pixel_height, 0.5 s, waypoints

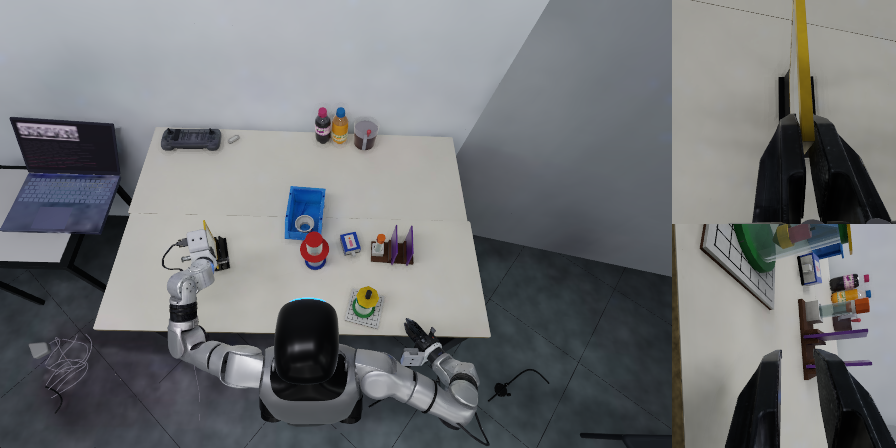R 234 1068 254, -52 28 80, 7 -93 37, 19. L -346 985 444, -20 67 72, 97 1 26, 5. Camera 1129, 2 88 48, 100 -2 0

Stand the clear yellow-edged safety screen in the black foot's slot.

R408323060500500500501 L209247151503500500495
